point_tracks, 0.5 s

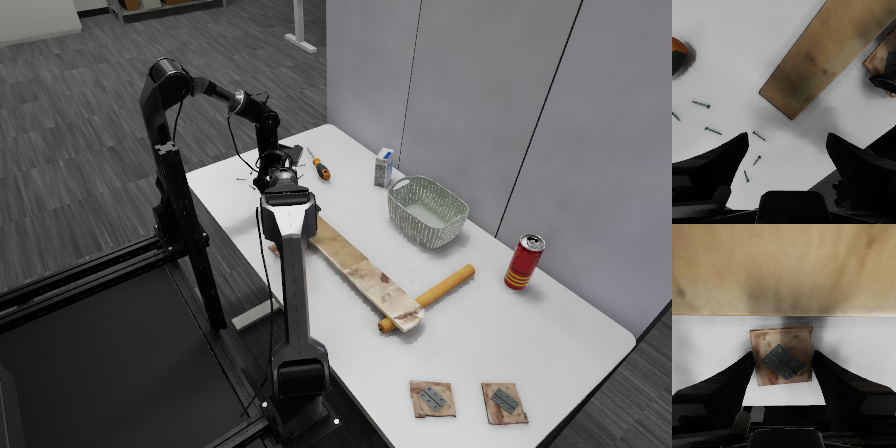R -123 58 1164, -1 74 68, 58 55 -60, 72. L -181 -112 1262, 0 74 67, -23 65 -72, 99. Camera 840, 1 -74 -67
0: (286.6, 211.8, 1.083)
1: (281.0, 236.0, 1.191)
2: (299.0, 256.0, 1.136)
10: (269.1, 149.9, 1.182)
11: (266.3, 197.9, 1.219)
12: (280.2, 173.8, 1.306)

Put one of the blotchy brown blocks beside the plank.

0: (288.3, 213.7, 1.086)
1: (281.5, 236.8, 1.198)
2: (301.5, 259.4, 1.135)
10: (269.1, 149.8, 1.182)
11: (266.3, 197.9, 1.219)
12: (280.2, 173.7, 1.305)
